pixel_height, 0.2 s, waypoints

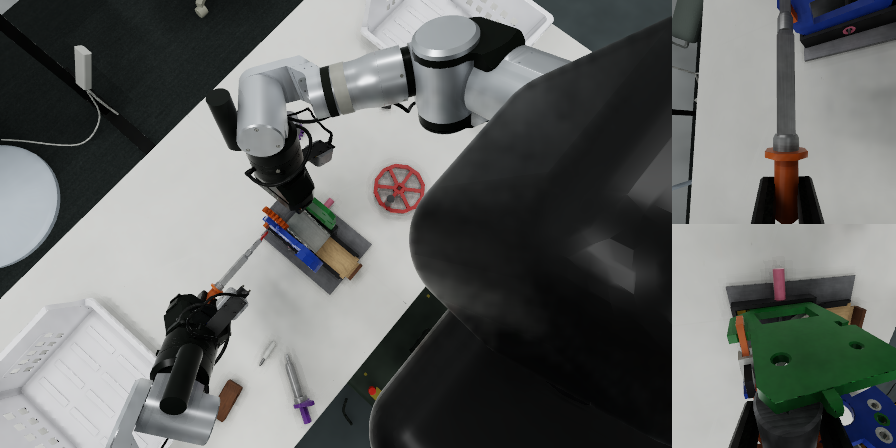R -92 757 194, 8 95 -29, 74 -26 -62, 44. L -255 781 -3, -8 78 62, 66 51 -55, 16. Camera 932, 0 98 19, 100 0 0

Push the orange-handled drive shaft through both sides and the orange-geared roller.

R290202170500500500456 L206302151500500500484
